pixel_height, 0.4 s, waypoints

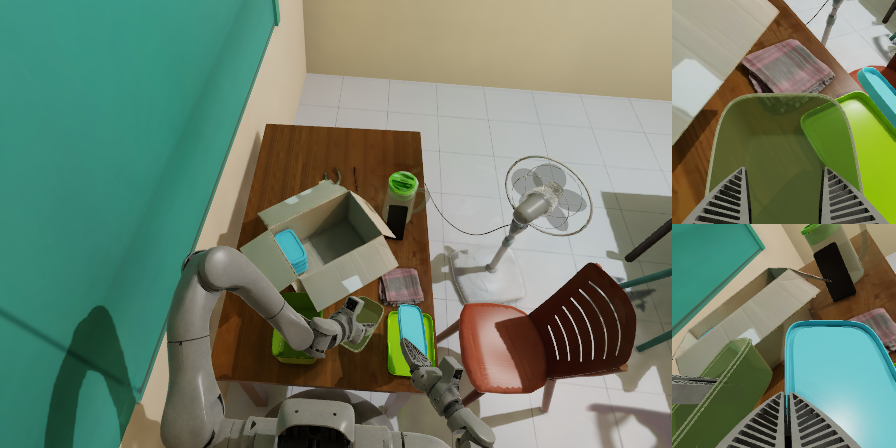R 226 1248 414, -39 37 85, 82 55 14, 1. L 100 1263 489, 39 81 43, 83 -11 -55, 61. Camera 1420, 1 82 57, 100 -1 0

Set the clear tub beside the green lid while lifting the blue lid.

R405343184504501521499 L368329098499499508510
